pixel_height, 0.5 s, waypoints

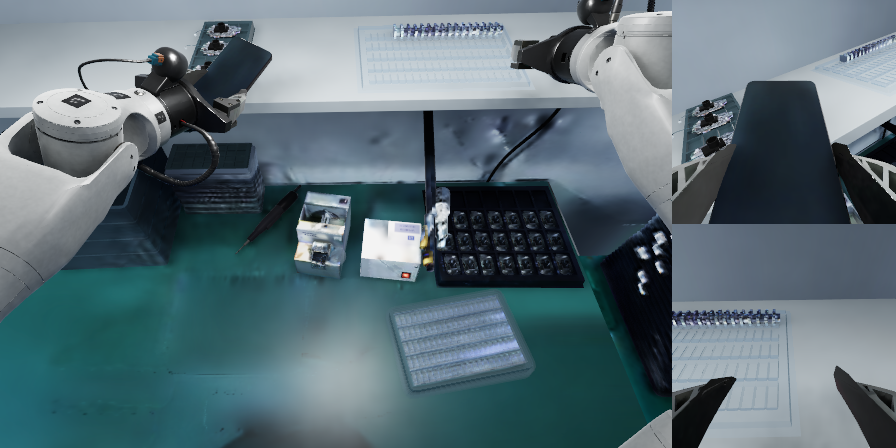R 333 376 614, -1 47 88, 100 0 1, 81. L -185 380 539, 36 33 87, 88 19 -44, 75. Camera 995, -1 82 58, 100 2 0

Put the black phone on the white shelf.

R542050619500500500501 L264026655499465496460
